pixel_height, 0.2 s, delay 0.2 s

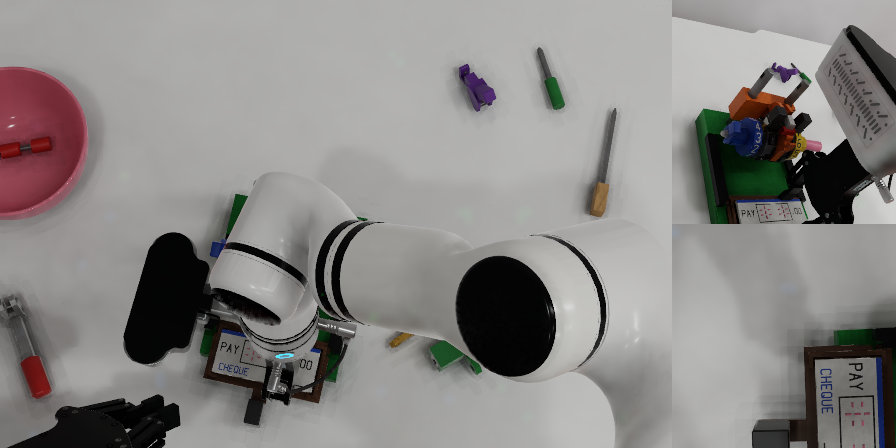R -41 993 182, 0 100 -2, 22 2 97, 39. L -136 864 119, 73 53 43, 68 -60 -42, 15. Camera 1035, 0 95 30, 100 0 0

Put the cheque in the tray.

R291361042500500500461 L159414172500500500499
